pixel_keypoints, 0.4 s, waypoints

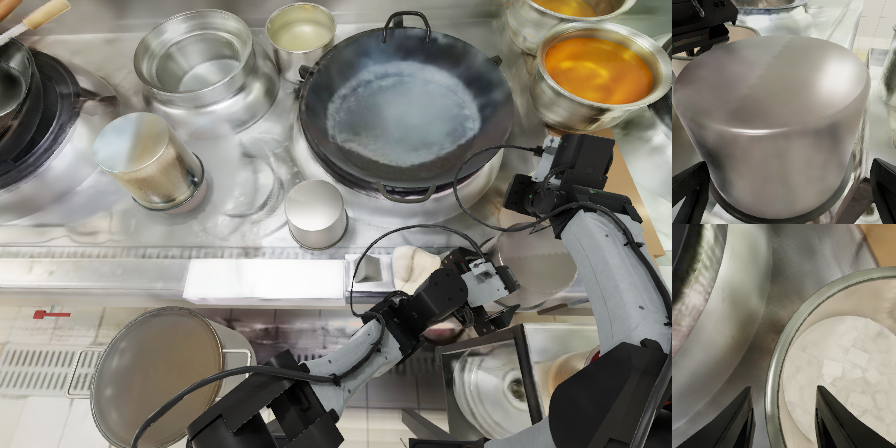R 378 -60 643, 23 -18 96, 94 28 -17, 39. L 289 104 575, 91 -22 36, 37 84 -41, 98. Camera 709, -5 -42 -91

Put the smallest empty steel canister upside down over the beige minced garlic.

R718460471676444477711457472 L607616500679633498640541502
